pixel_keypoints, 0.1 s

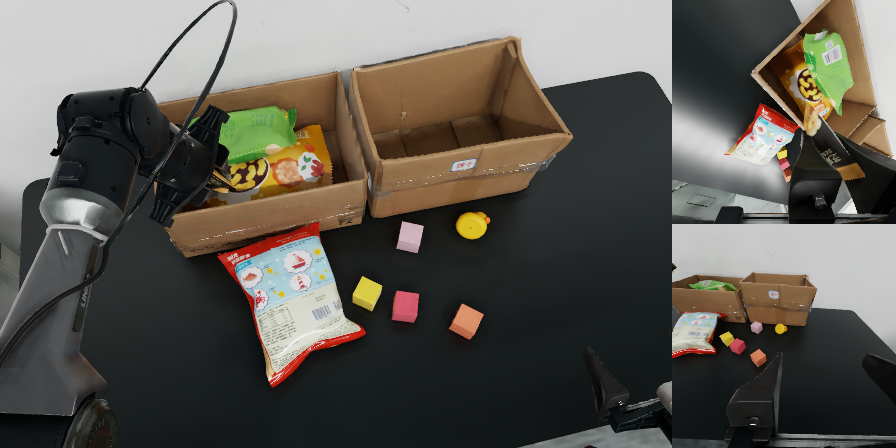R 346 144 605, -19 -64 74, 97 -23 6, 100. L -153 -57 661, 17 13 98, 46 -89 4, 25. Camera 800, 0 -45 -89

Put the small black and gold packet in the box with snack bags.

R866835500 L336360584379371571375414570
